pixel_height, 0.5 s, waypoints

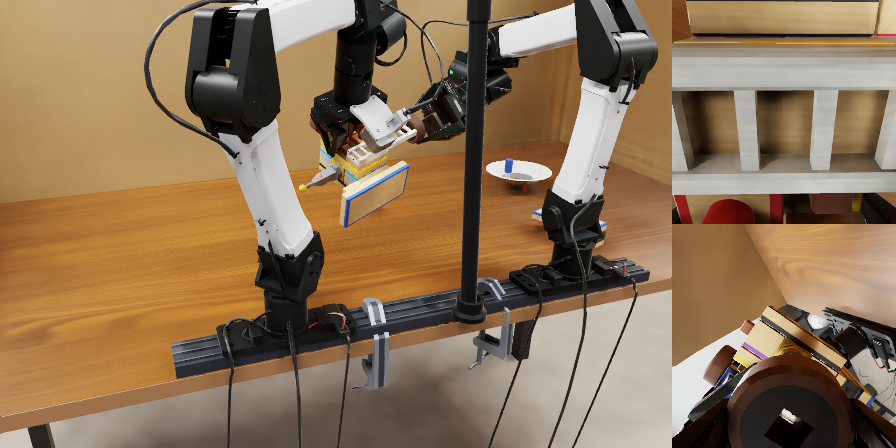R 144 272 1056, -85 38 -38, 50 80 -33, 51. L 16 270 956, -7 92 40, -76 20 -62, 63. Camera 517, 0 40 92, 100 1 0

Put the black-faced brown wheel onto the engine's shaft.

R413131240493499501460 L346141248500500501459
